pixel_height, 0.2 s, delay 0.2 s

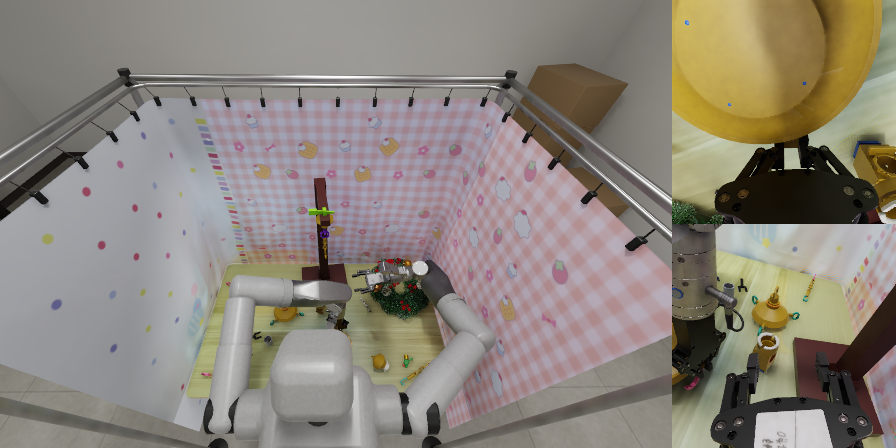R 94 958 579, -97 24 -7, -12 -24 96, 53. L 15 1115 461, 0 100 0, -93 0 38, 12. Camera 1173, 1 72 69, 100 -1 0

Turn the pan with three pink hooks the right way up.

R357283215500500500501 L337320106515510475488
